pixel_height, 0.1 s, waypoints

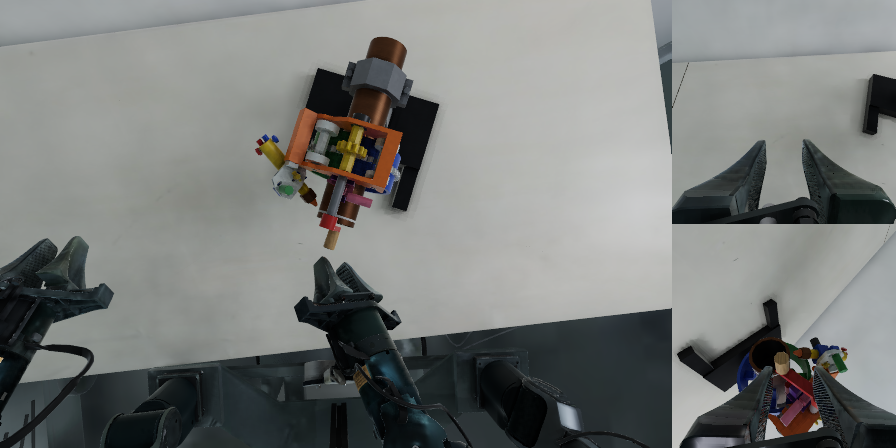R -9 461 -54, -36 62 69, -70 -67 24, 37. L -333 404 -22, -7 67 74, 100 1 9, 34. Camera 696, -1 100 2, 100 1 0

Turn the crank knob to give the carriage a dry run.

R332269217502501496499 L060250292501500499501
